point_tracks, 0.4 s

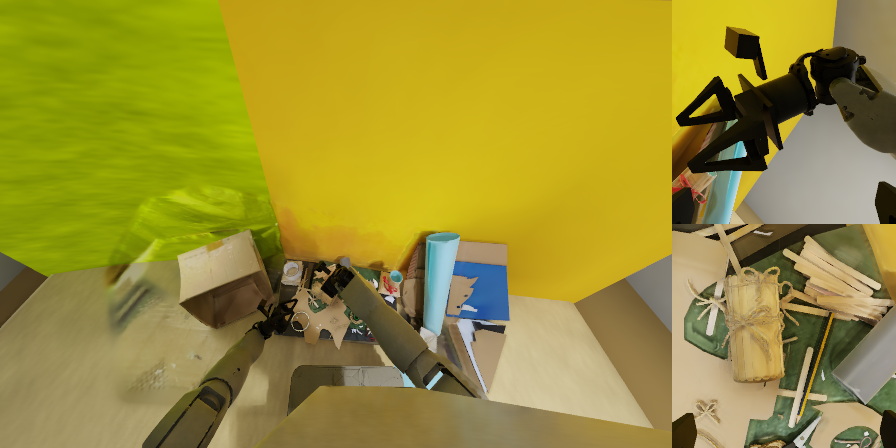R -17 264 925, -25 31 92, 59 -70 40, 89. L -174 339 818, 77 -63 -6, 6 16 -99, 89. Base. Camera 1154, 1 -60 -80
0: (339.1, 279.5, 0.815)
1: (325.0, 291.0, 0.903)
2: (339.1, 271.7, 0.947)
10: (271.2, 324.6, 0.825)
11: (291.3, 315.0, 0.765)
12: (295.3, 299.8, 0.872)
base: (0.000, 0.000, 0.000)

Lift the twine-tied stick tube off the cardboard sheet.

0: (335.2, 282.9, 0.841)
1: (322.2, 294.8, 0.926)
2: (335.3, 275.4, 0.973)
10: (270.4, 324.2, 0.843)
11: (289.2, 315.3, 0.780)
12: (293.8, 299.9, 0.887)
base: (0.000, 0.000, 0.001)
